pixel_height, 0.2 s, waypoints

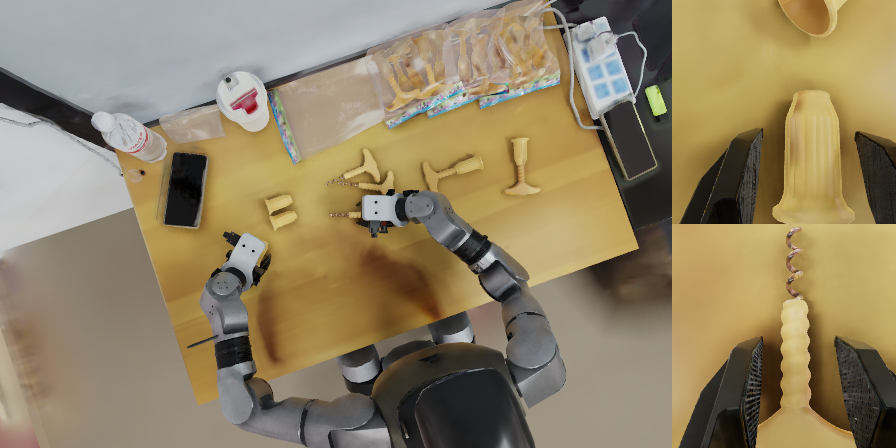R 61 967 64, -73 69 -2, -1 3 100, 32. L -152 956 -13, 27 85 45, 87 -2 -49, 43. Camera 978, 1 100 4, 100 -1 0

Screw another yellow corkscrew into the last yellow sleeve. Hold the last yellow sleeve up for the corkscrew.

R361215007501499499499 L260250018499501500499
